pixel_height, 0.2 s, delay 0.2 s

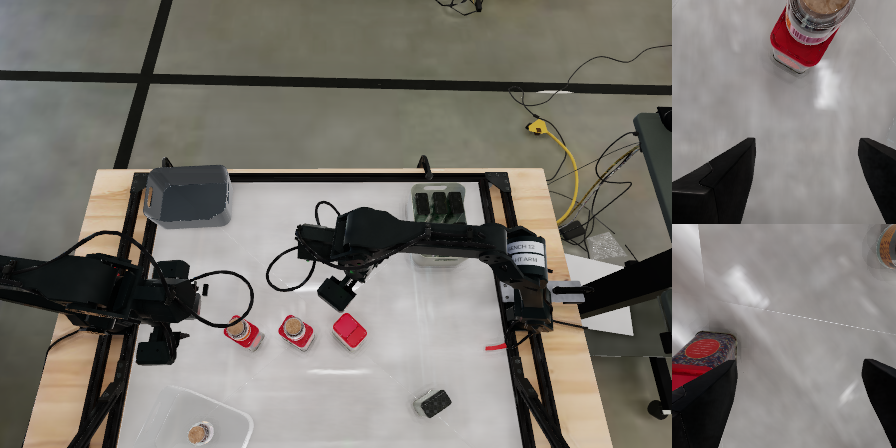R 54 804 224, 1 100 0, 62 0 79, 64. L -275 771 133, 23 97 -3, 0 -3 -100, 53. Camera 931, 1 92 40, 100 -2 0

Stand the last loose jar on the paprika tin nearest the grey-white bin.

R359237092501485500501 L186319160500500500501
